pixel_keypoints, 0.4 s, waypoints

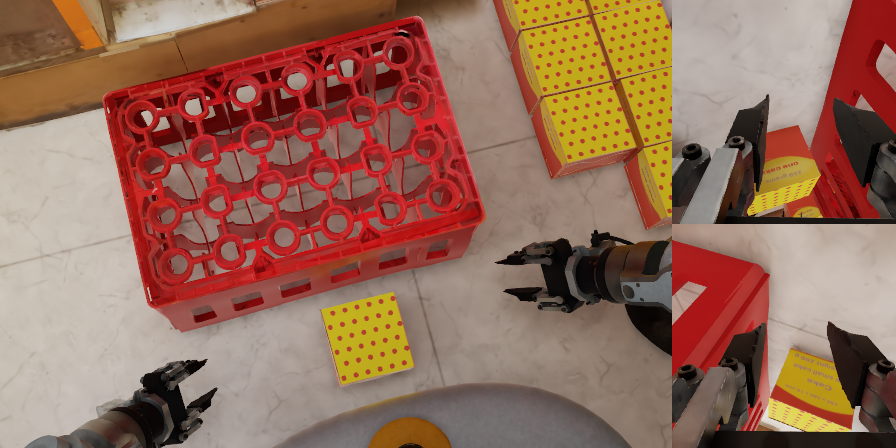R 234 72 1155, -57 7 82, 29 95 13, 39. L -171 204 1123, 38 -21 90, -26 -96 -11, 39. Camera 1227, 0 -23 -97

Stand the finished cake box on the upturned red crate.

R707598485636579493652655483 L370751495413679501428757491
